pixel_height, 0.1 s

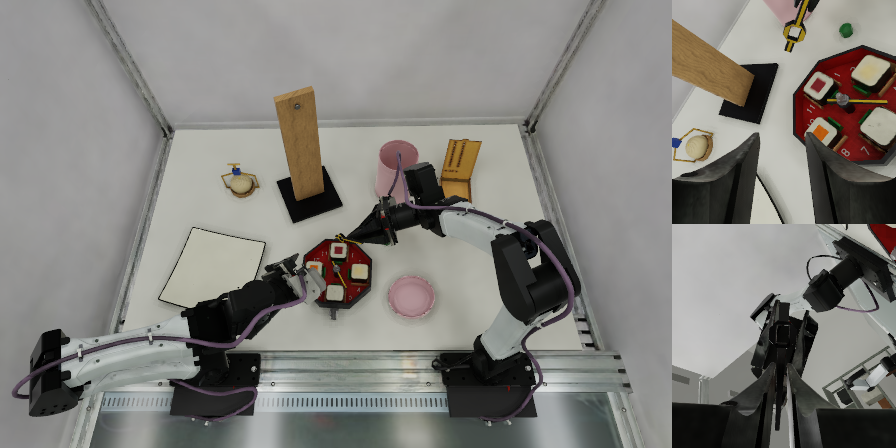R 15 771 405, -95 28 -13, 30 74 -60, 6. L -99 776 342, 59 27 76, 56 54 -63, 36. Camera 970, -3 87 49, 100 3 0

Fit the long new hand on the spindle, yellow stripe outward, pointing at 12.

R353237215502493507494 L306264224528533506501
